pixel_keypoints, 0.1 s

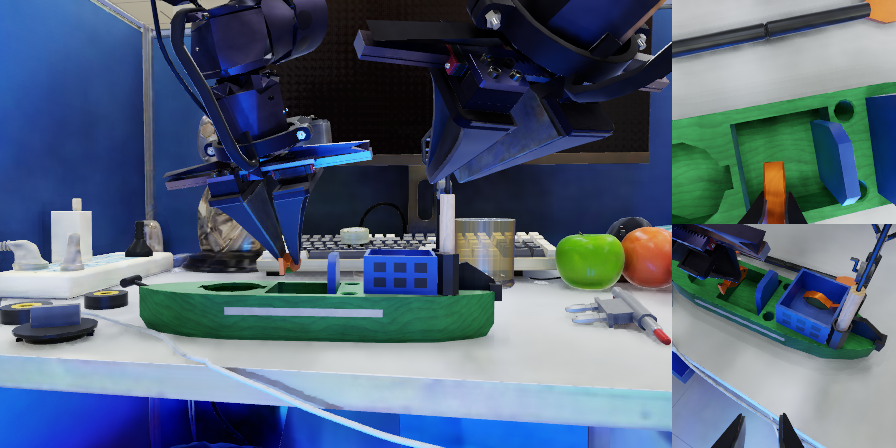R 67 -31 288, -30 55 78, 93 -2 37, 17. L -41 21 431, 21 90 39, 96 -12 -24, 9. Camera 111, 0 -100 -4

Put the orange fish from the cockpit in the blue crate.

R771128500593415503642417497 L391309514464506505445511513
